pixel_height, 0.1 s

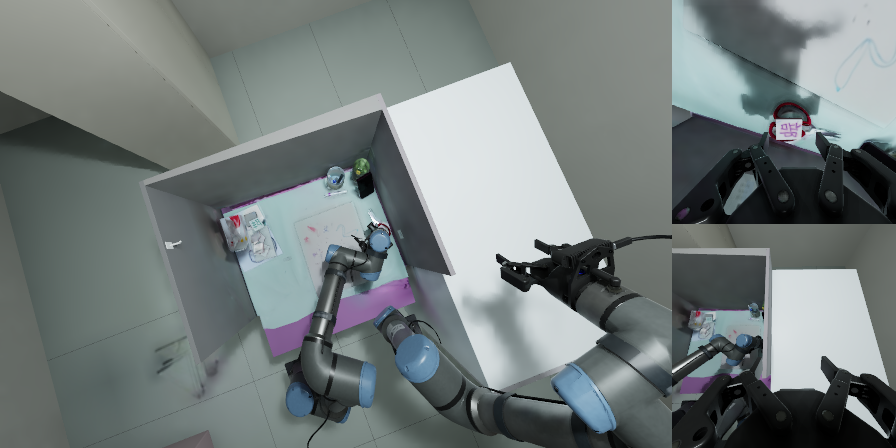R 404 606 -5, -15 88 46, 94 -2 35, 87. L 197 1262 68, 15 98 14, -69 0 72, 73. Camera 1331, -1 100 9, 100 1 0

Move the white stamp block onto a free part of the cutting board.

L381233035500500500499
